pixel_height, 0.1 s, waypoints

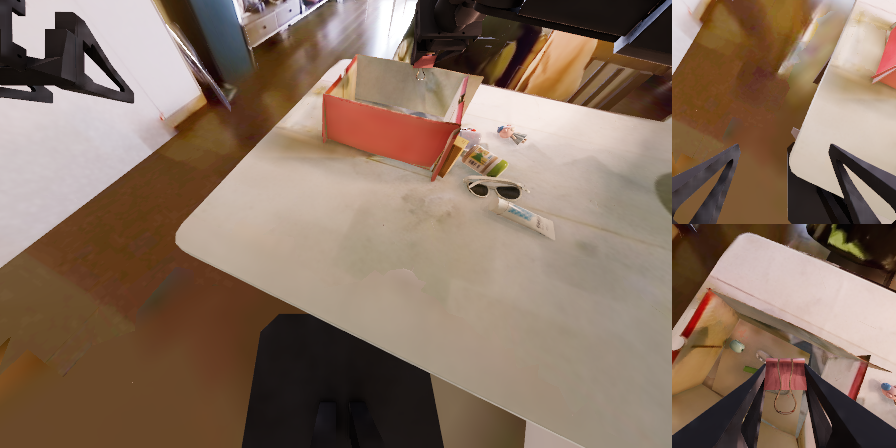R 181 183 499, -4 83 55, 100 1 6, 40. L -308 132 259, 0 86 51, 100 0 1, 99. Base. Camera 328, 1 87 50, 100 -1 0

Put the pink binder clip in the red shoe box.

R416057144500503500460 L080092196501500500500 B500500500
